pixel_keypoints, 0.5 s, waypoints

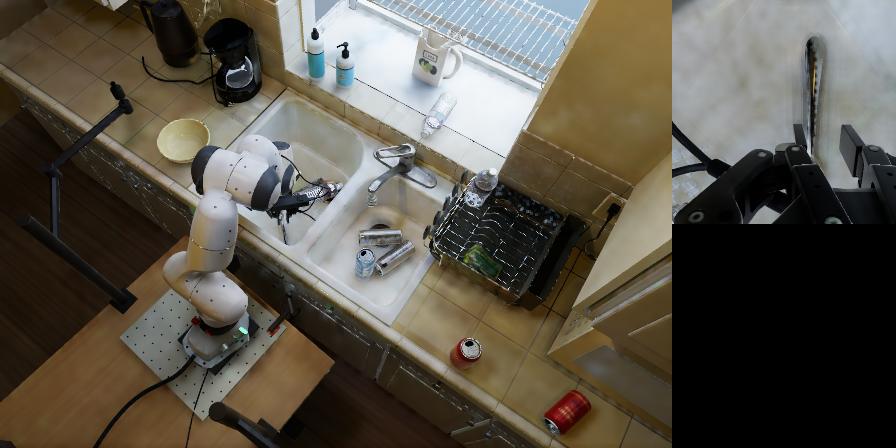R -199 -13 1807, -5 70 71, -95 18 -25, 31. Camera 1417, 0 -46 -89

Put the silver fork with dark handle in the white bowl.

R446462505456495505440500504
